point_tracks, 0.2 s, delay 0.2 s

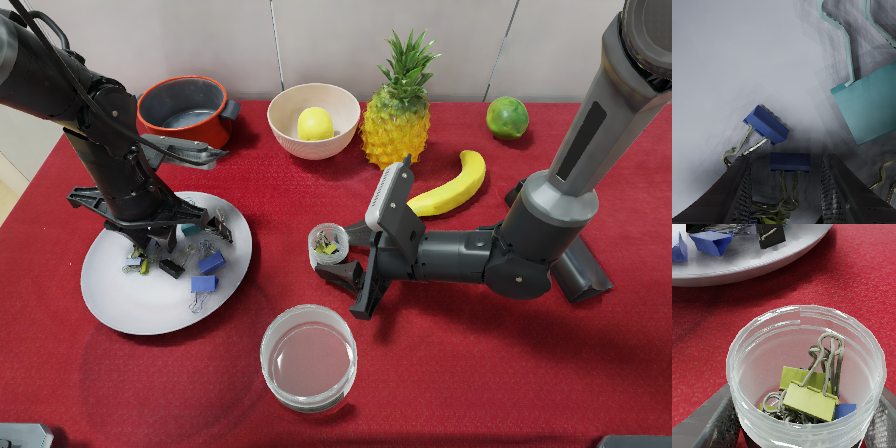R -4 39 507, -84 1 55, 35 -75 56, 51. L -243 23 522, -8 58 81, 99 16 -2, 29. Camera 458, -1 -59 -81
0: (419.6, 256.6, 0.442)
1: (323.0, 275.3, 0.488)
2: (342.2, 232.8, 0.527)
10: (125.1, 181.2, 0.425)
11: (175.0, 243.6, 0.521)
12: (140.0, 237.7, 0.522)

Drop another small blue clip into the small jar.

0: (419.6, 256.8, 0.442)
1: (323.6, 274.3, 0.489)
2: (341.6, 234.0, 0.526)
10: (125.1, 183.1, 0.425)
11: (173.0, 244.6, 0.522)
12: (142.0, 239.2, 0.523)
